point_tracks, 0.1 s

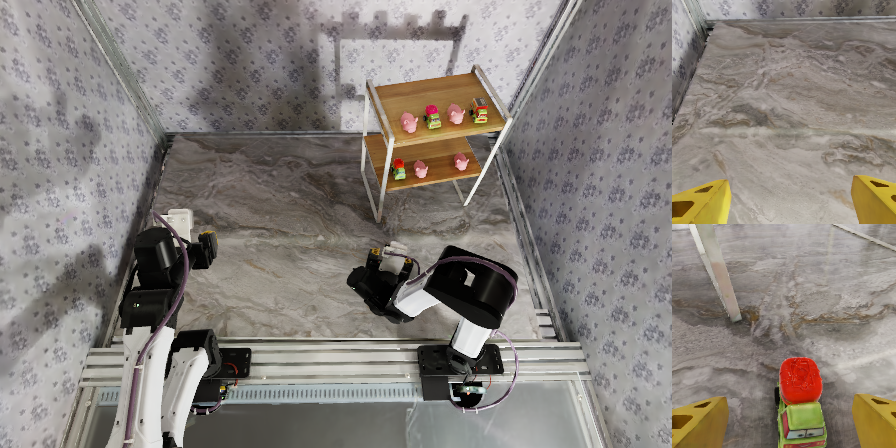R 150 86 1012, 23 -59 78, 96 24 -10, 63. L -322 28 829, -6 -46 88, 100 -5 4, 59. Camera 959, 0 -51 -86
0: (385.1, 286.9, 0.919)
1: (375.8, 251.6, 1.016)
2: (405.6, 259.3, 1.008)
10: (175.8, 266.7, 0.723)
11: (210.8, 235.6, 0.831)
12: (175.3, 237.5, 0.828)

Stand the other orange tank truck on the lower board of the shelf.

0: (386.6, 287.8, 0.934)
1: (377.2, 253.5, 1.033)
2: (406.8, 260.5, 1.022)
10: (175.5, 266.5, 0.719)
11: (211.9, 233.9, 0.824)
12: (176.0, 235.2, 0.822)
